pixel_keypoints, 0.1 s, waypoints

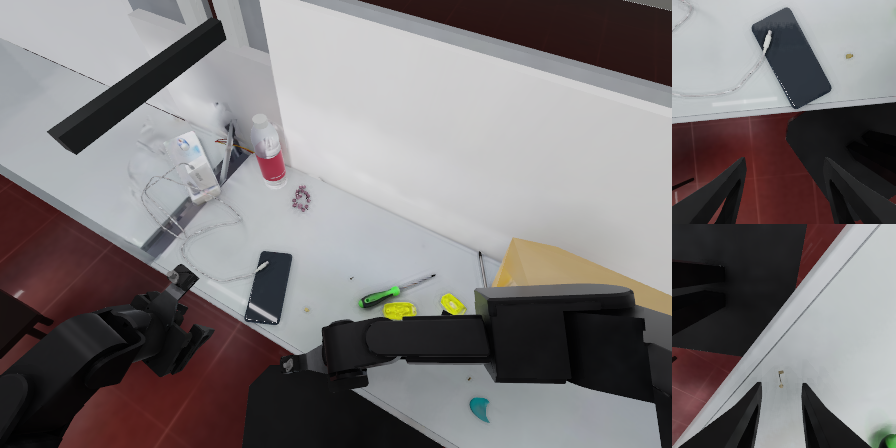R 14 265 579, 0 50 87, -15 -86 49, 30. L -234 163 492, 23 14 96, 83 50 -27, 61. Base. Camera 654, 1 -49 -87

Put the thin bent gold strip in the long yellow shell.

R506692498507723501504686496 L295672501376667502345627500 B500500499
